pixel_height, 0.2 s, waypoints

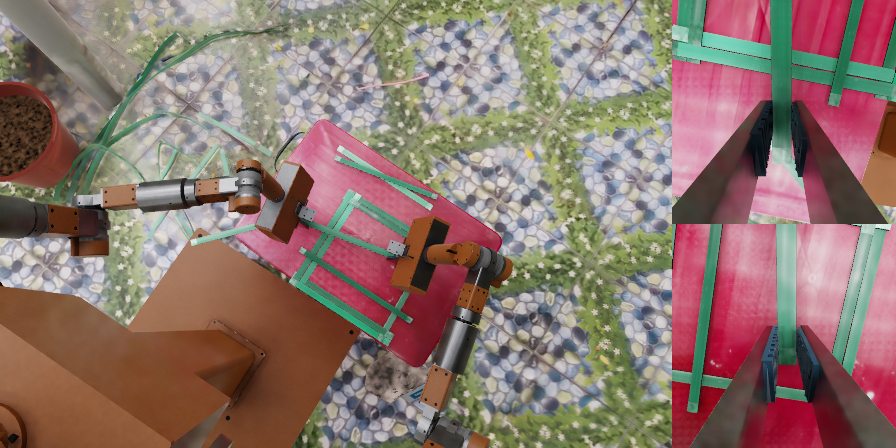R 156 1105 161, -32 94 13, 37 0 93, 14. L -57 1109 245, 31 94 -13, -37 -1 -93, 14. Camera 1164, 2 98 21, 100 -2 0

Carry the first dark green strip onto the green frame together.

R400258055500503500495 L311220051501504500495
